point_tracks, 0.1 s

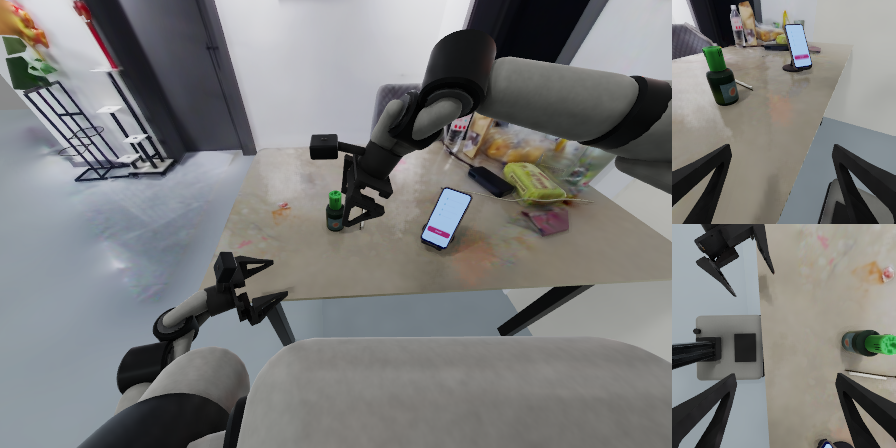R 22 -37 435, -43 62 66, 0 -73 69, 89. L -136 122 505, 85 -24 47, 50 62 -60, 89. Base. Camera 543, -1 -70 -72
0: (382.8, 153.1, 0.356)
1: (348.2, 225.4, 0.397)
2: (346.5, 187.1, 0.472)
10: (216.0, 299.7, 0.449)
11: (284.2, 298.6, 0.472)
12: (267.3, 260.9, 0.538)
base: (0.000, 0.000, 0.000)

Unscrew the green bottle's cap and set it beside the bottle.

0: (382.9, 153.1, 0.356)
1: (348.3, 225.3, 0.397)
2: (346.5, 187.1, 0.472)
10: (216.0, 299.7, 0.449)
11: (284.2, 298.7, 0.472)
12: (267.2, 260.8, 0.538)
base: (0.010, -0.001, 0.000)
